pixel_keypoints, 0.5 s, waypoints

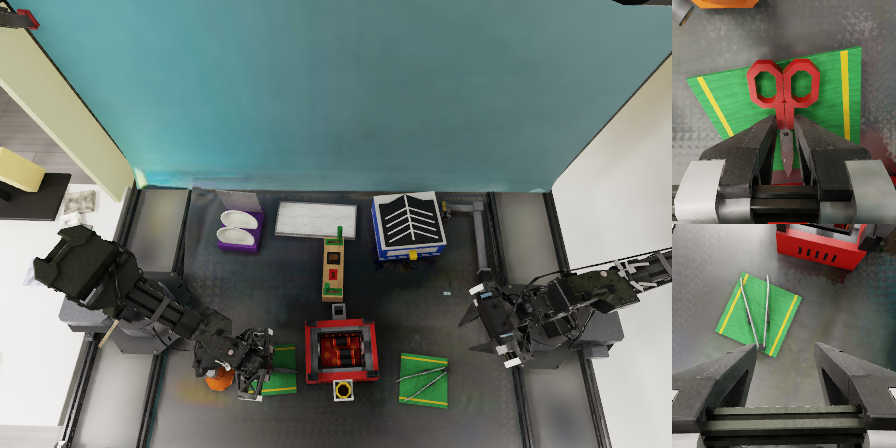R 263 222 808, -55 52 65, -30 -85 43, 41. L -166 342 964, 13 46 88, 10 -89 45, 11. Camera 1034, 1 -44 -90

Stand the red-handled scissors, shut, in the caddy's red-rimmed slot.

R682632500639691499624642502 L412699469430706470428719475
